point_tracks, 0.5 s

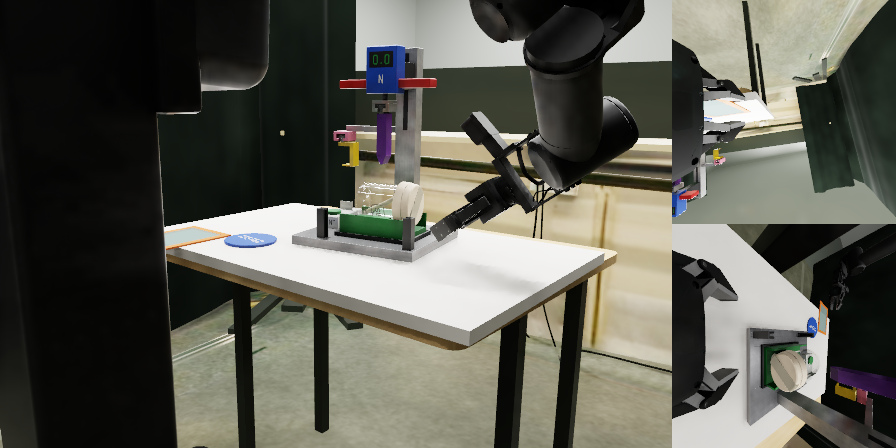R 179 12 977, -68 51 53, 52 -18 83, 99. L -461 -1 1160, 54 -4 84, 22 -96 -18, 34. Camera 276, 0 -98 -21
0: (502.7, 192.1, 0.914)
1: (429.4, 237.9, 0.928)
2: (455.8, 224.7, 1.027)
10: (45.2, 225.7, 1.059)
11: (105.2, 210.3, 1.155)
12: (101.2, 236.4, 1.165)

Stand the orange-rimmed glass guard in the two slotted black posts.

0: (502.7, 192.3, 0.914)
1: (429.5, 238.0, 0.928)
2: (455.7, 224.8, 1.027)
10: (47.4, 246.4, 1.067)
11: (103.8, 222.5, 1.161)
12: (104.4, 248.8, 1.172)
